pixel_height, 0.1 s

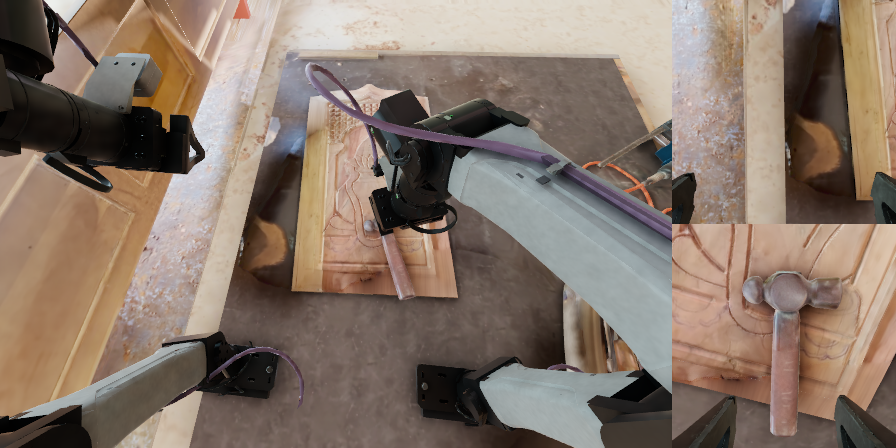R 94 445 204, -3 99 13, 97 -1 25, 51. L -253 293 246, 4 88 47, 99 1 -10, 90. Camera 601, -4 91 40, 100 4 0

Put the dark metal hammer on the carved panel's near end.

R397219154500500500501 L165151308
